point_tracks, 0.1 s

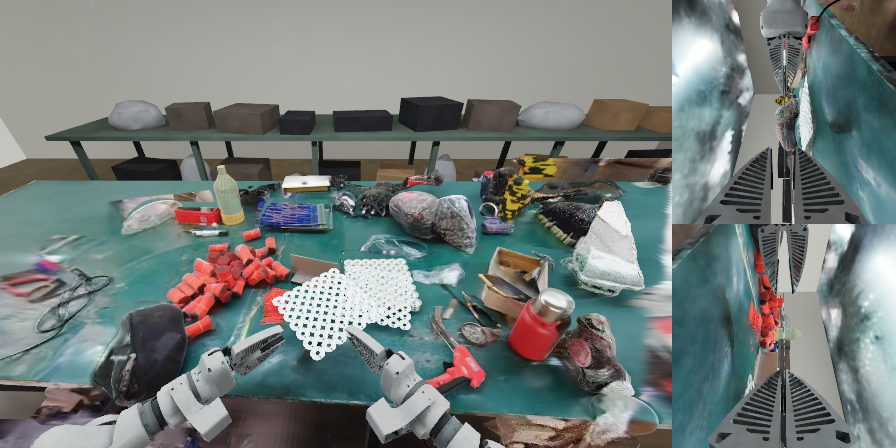R 37 256 642, -61 -43 66, 0 -84 -54, 2. L -137 262 631, 77 -36 53, 1 83 56, 29. Base. Camera 666, 0 -83 -55
0: (389.1, 372.2, 0.563)
1: (351.3, 335.0, 0.648)
2: (351.6, 329.2, 0.636)
10: (226.4, 369.9, 0.568)
11: (278.3, 342.7, 0.645)
12: (275.6, 330.2, 0.618)
base: (0.000, 0.000, 0.000)

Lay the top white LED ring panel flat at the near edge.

0: (389.5, 369.0, 0.567)
1: (350.7, 332.8, 0.649)
2: (350.9, 327.7, 0.638)
10: (226.6, 370.2, 0.568)
11: (278.6, 343.3, 0.645)
12: (275.8, 330.4, 0.617)
